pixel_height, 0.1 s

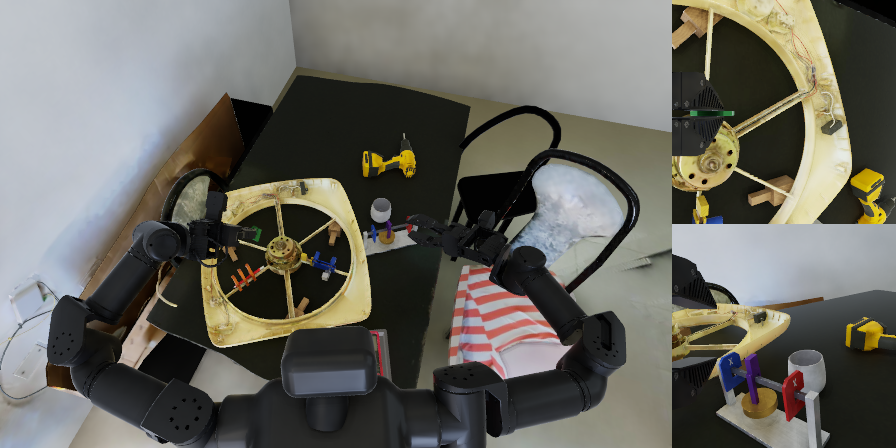R 213 981 664, -73 38 56, 23 92 -32, 47. L -278 980 651, 26 79 55, 95 -10 -30, 5. Camera 1185, -1 82 57, 100 2 0

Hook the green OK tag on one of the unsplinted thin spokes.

R421225199500501500501 L245229204489501507495
